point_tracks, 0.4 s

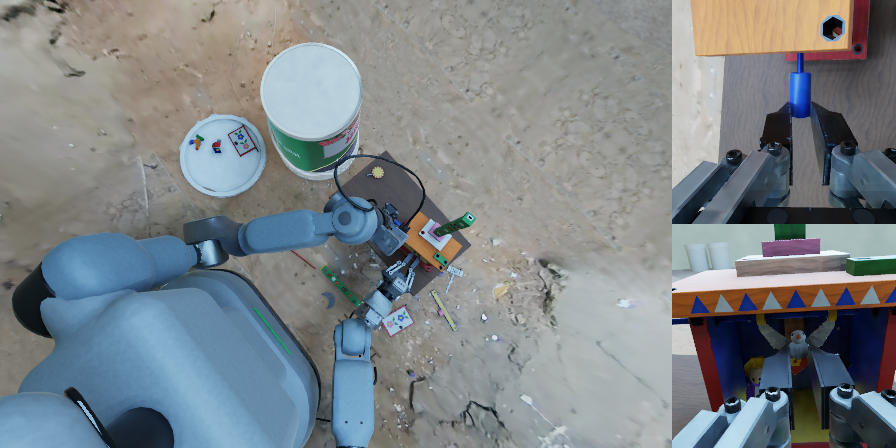R 230 78 964, 64 -75 18, 77 63 -9, 12. L 156 -9 951, 42 -2 91, -59 75 29, 12. Camera 1205, 0 -14 -99
0: (392.1, 285.5, 0.943)
1: (413.8, 248.2, 0.966)
2: (422.9, 255.5, 0.963)
10: (379.7, 221.0, 0.842)
11: (389.2, 225.0, 0.956)
12: (396.7, 216.1, 0.946)

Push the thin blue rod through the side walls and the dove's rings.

0: (392.1, 285.5, 0.943)
1: (414.0, 248.4, 0.966)
2: (422.6, 255.3, 0.963)
10: (382.6, 223.5, 0.841)
11: (393.2, 225.5, 0.953)
12: (397.9, 220.0, 0.947)
